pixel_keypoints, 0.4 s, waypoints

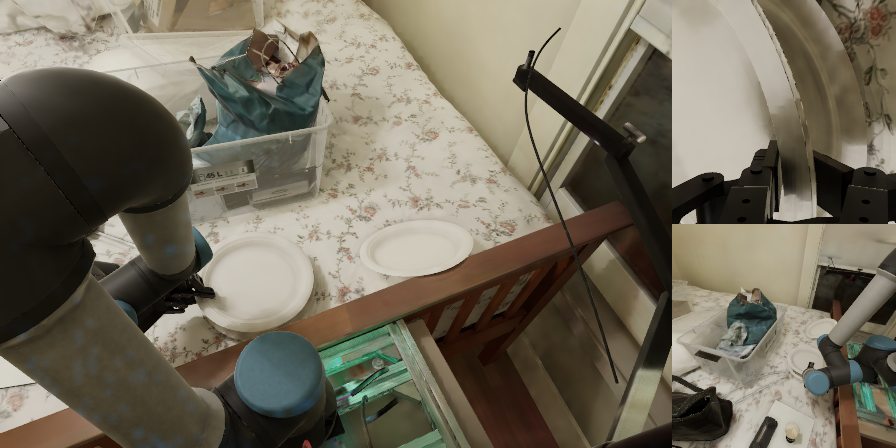R -273 147 894, 60 22 77, -69 62 36, 9. Camera 881, 0 -59 -80

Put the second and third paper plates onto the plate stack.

R318599510374603510368611507
